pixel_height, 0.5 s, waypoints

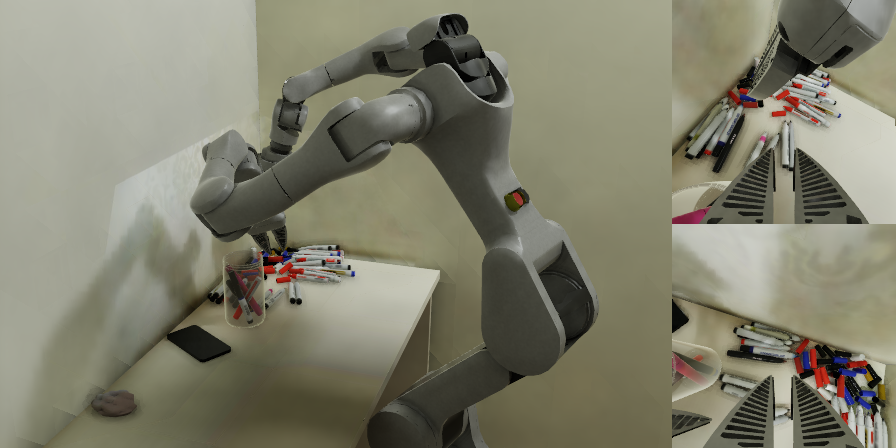R -208 738 1961, -27 96 8, 2 -7 100, 22. L -155 742 1860, 15 81 56, 96 -25 10, 25. Base. Camera 894, 0 34 94, 100 0 0

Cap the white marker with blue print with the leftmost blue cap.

R254249076492490543499 L241269061479528546499 B500500499
